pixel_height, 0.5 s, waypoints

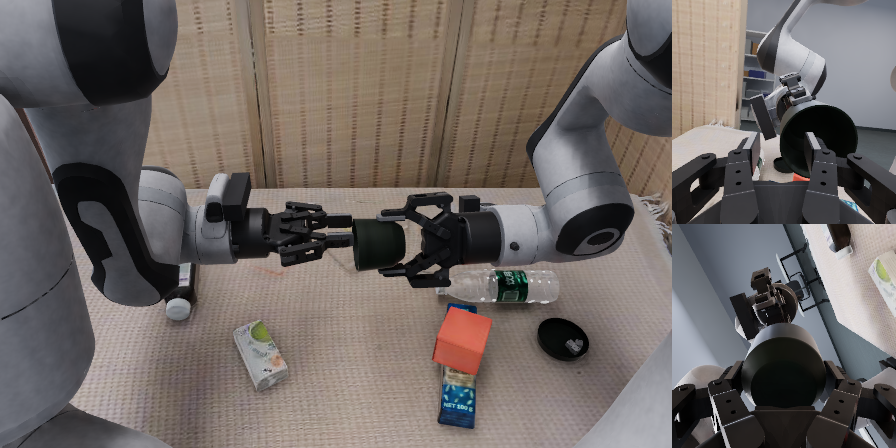R 69 484 513, -100 0 -9, 4 91 -42, 67. L 6 486 545, 100 -3 2, 2 -12 -99, 40. Camera 725, 0 66 75, 100 0 0

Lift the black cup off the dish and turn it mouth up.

R386243242500500500460 L351231237499499502501
